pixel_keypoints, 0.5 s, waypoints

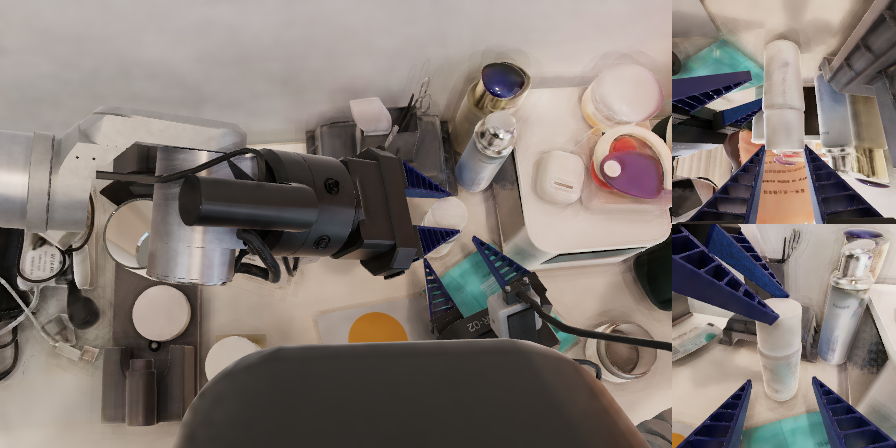R 132 34 705, -40 -78 48, 91 -40 11, 61. L 113 -10 648, 75 5 66, -18 -95 27, 39. Camera 741, 0 -27 -96

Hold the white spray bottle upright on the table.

R662651508576538509635497509 L525475501604455497614517503
